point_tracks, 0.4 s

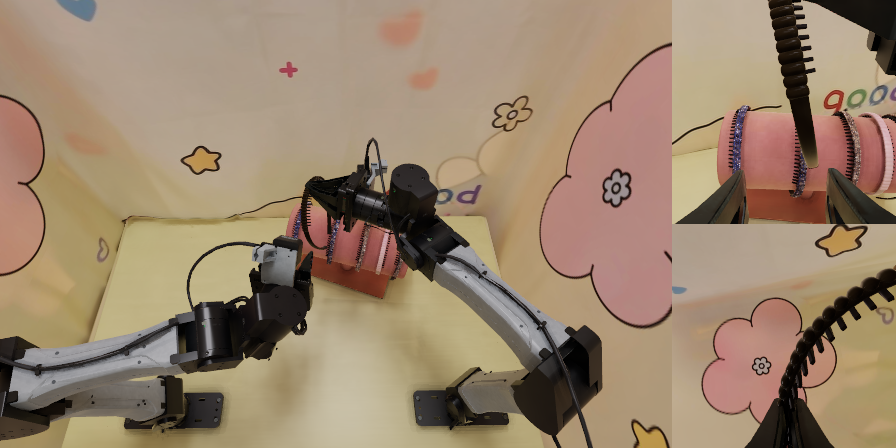R -41 -66 672, -91 -32 26, -3 68 73, 6. L -69 58 669, 25 -62 75, 97 17 -19, 41. Camera 912, 2 -54 -84
0: (375.6, 208.3, 0.640)
1: (313.6, 182.1, 0.662)
2: (313.7, 193.0, 0.682)
10: (272.3, 308.2, 0.580)
11: (313.8, 259.3, 0.664)
12: (281.9, 252.9, 0.675)

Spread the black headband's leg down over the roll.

0: (375.6, 208.3, 0.640)
1: (313.6, 183.5, 0.665)
2: (313.7, 191.8, 0.679)
10: (274.7, 303.6, 0.576)
11: (314.7, 255.5, 0.662)
12: (286.3, 250.9, 0.674)
